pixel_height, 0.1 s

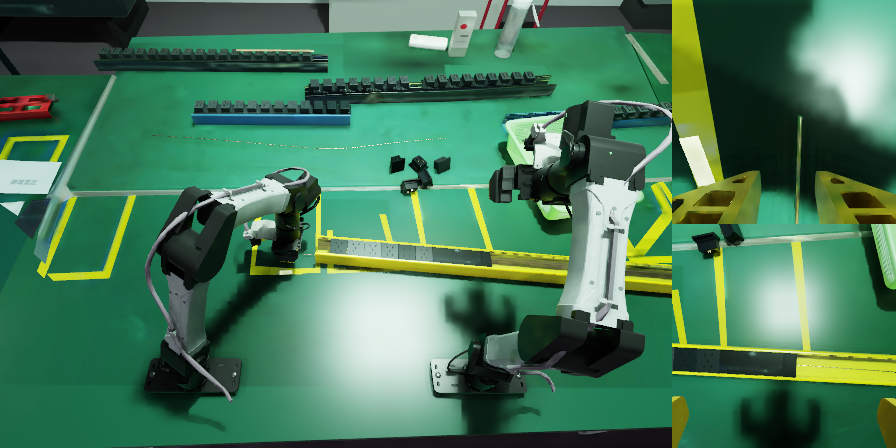R 370 593 463, 3 88 48, 100 -1 -4, 94. L -116 884 491, -7 100 -3, 7 4 100, 26. Camera 907, 1 84 55, 100 -1 0

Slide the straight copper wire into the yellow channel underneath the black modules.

R525192314500500500500 L283237076502501498509
